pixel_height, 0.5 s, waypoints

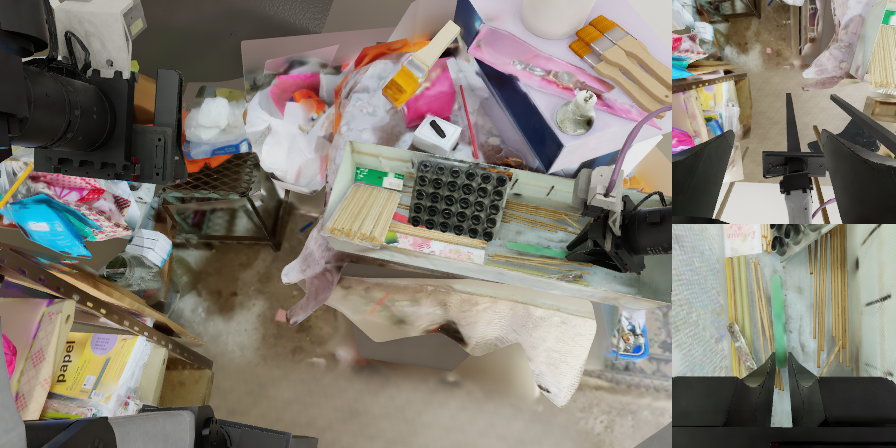R 285 654 241, -70 68 21, 32 3 95, 12. L -239 406 260, 6 87 49, 99 1 -15, 87. Camera 716, -7 91 41, 100 8 0

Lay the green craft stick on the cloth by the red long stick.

R585237089509499497495 L140164310500500500500
